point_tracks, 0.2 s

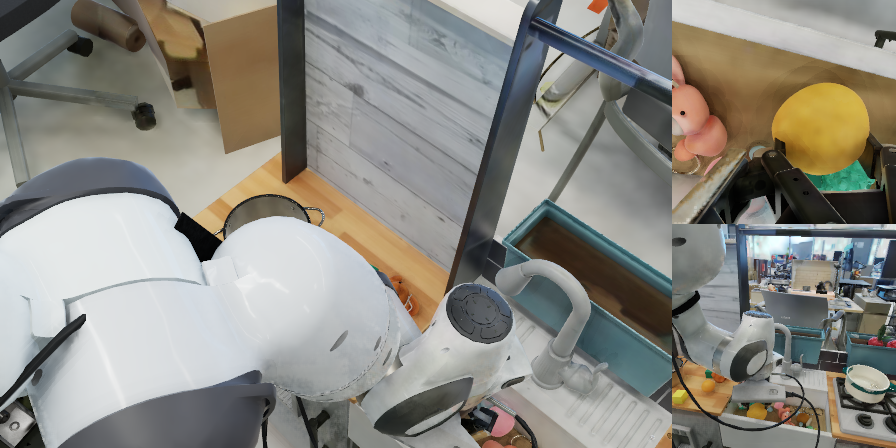R 137 274 995, -1 55 83, -88 -40 26, 53. Camera 1078, 0 -59 -81
0: (446.8, 390.2, 0.895)
1: (459.3, 433.4, 0.986)
2: (411.3, 408.9, 1.004)

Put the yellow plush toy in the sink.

0: (446.3, 392.1, 0.904)
1: (447.9, 428.3, 1.000)
2: (426.2, 417.7, 1.008)
